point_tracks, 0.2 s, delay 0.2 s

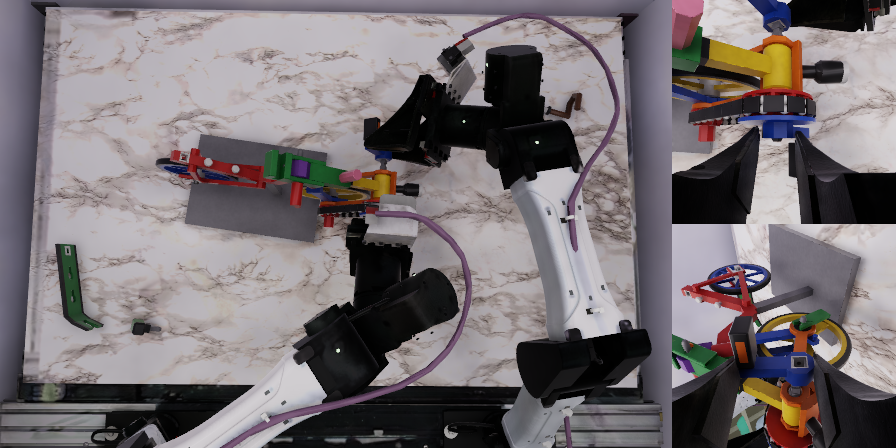R 71 -120 677, -82 -20 54, 52 13 84, 58. L 64 1 665, 10 -80 60, 99 7 -8, 25. Camera 853, 1 -8 -100
0: (462.2, 152.5, 0.613)
1: (372.0, 135.8, 0.644)
2: (394.9, 150.3, 0.710)
10: (375.3, 298.2, 0.594)
11: (395.0, 225.9, 0.664)
12: (364.2, 223.7, 0.667)

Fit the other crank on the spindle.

0: (462.2, 152.5, 0.613)
1: (378.4, 139.8, 0.662)
2: (389.4, 146.7, 0.693)
10: (383.0, 293.6, 0.596)
11: (388.1, 221.4, 0.668)
12: (374.4, 221.4, 0.670)
